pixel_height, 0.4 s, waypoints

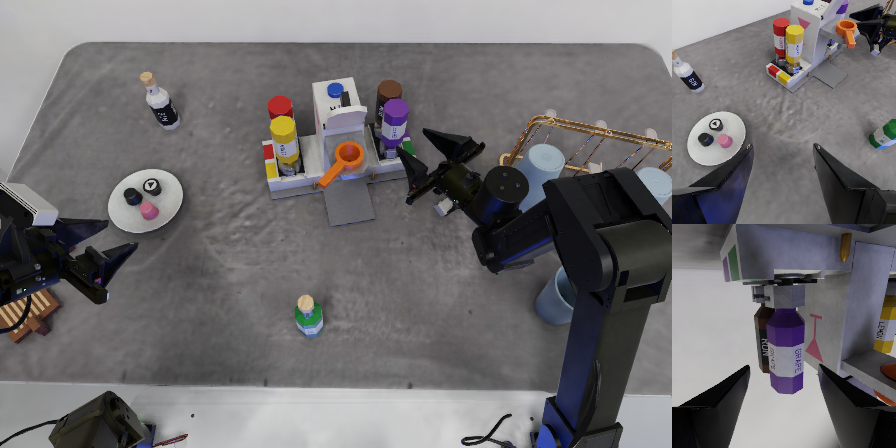R 130 613 473, -62 0 78, -78 -3 -62, 58. L -293 503 240, 45 62 64, 82 -1 -57, 54. Camera 726, -1 89 46, 100 1 0

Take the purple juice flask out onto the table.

R395126113500500500501 L114238225501501500499
